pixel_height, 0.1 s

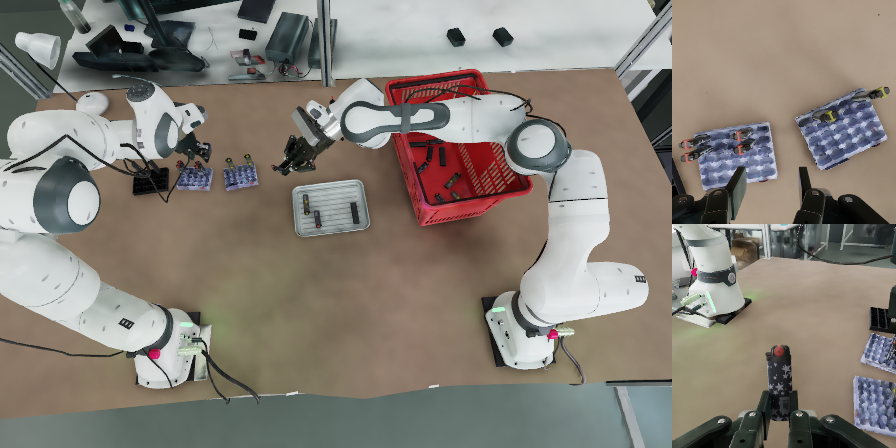R -166 943 601, -75 54 -39, -47 -2 88, 19. L -464 1020 697, 5 99 13, 98 -2 -19, 47. Camera 1166, -1 91 41, 100 1 0

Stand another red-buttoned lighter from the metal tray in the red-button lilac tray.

R282167235496503503481 L213160201511530490499
